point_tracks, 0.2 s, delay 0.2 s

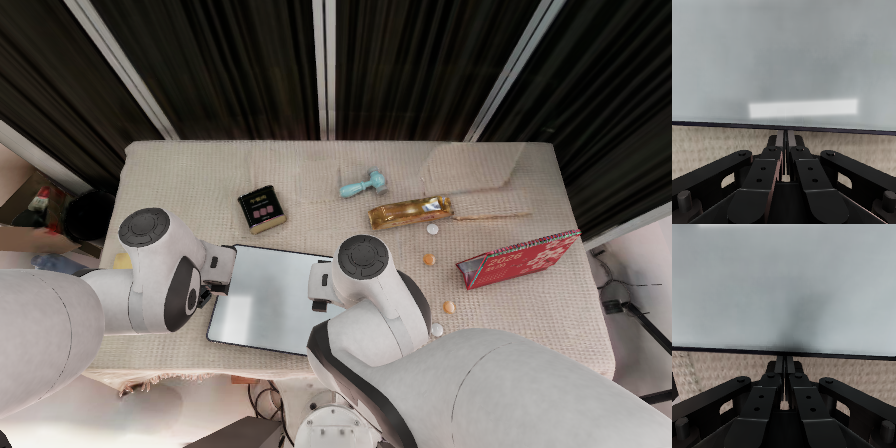R 42 177 783, 2 41 91, 10 -91 40, 1. L -277 141 802, -2 42 91, -8 90 -42, 1. Camera 843, 2 -39 -92
0: (357.2, 292.1, 0.673)
1: (354.8, 309.8, 0.779)
2: (355.5, 300.1, 0.787)
10: (194.2, 270.8, 0.693)
11: (211.1, 291.8, 0.797)
12: (213.4, 282.4, 0.807)

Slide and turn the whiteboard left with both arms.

0: (315.3, 277.6, 0.680)
1: (317.7, 295.6, 0.787)
2: (318.0, 286.6, 0.794)
10: (175.9, 276.2, 0.681)
11: (196.9, 295.1, 0.787)
12: (198.4, 285.9, 0.795)
